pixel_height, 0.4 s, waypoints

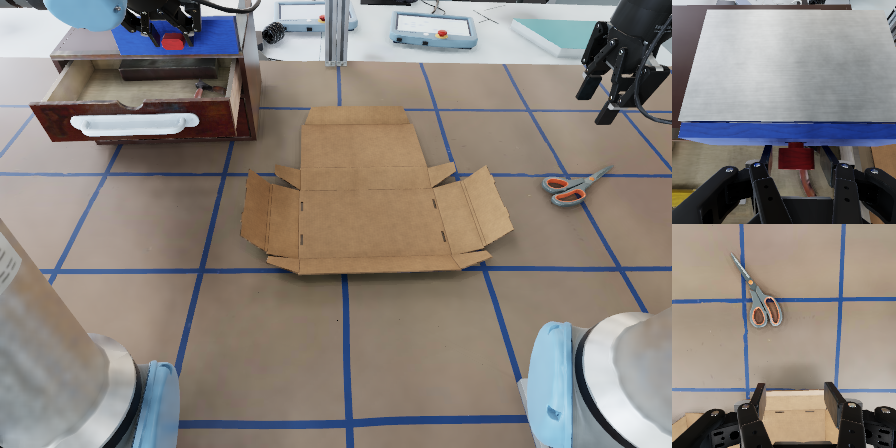R 391 335 523, 0 100 0, 4 0 -100, 60. L -276 334 705, -3 86 51, 100 0 7, 53. Camera 577, 2 76 65, 100 -2 0

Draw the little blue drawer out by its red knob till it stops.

R594106242500500500501 L174040241500500500447
